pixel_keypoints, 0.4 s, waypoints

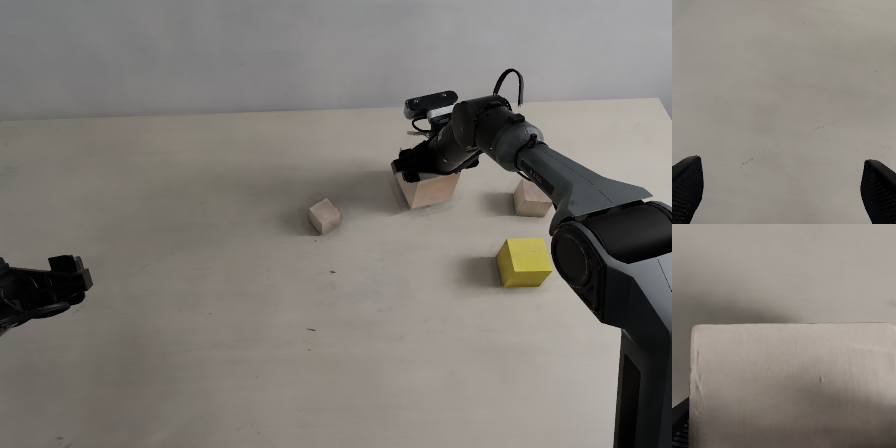R 160 -98 829, -12 17 98, 96 -24 16, 79. L -354 60 562, -16 -20 97, 97 -20 12, 86. Camera 726, 0 -53 -85

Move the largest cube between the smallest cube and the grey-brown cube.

R614399521575436523605425514 L147633500246561500157590500
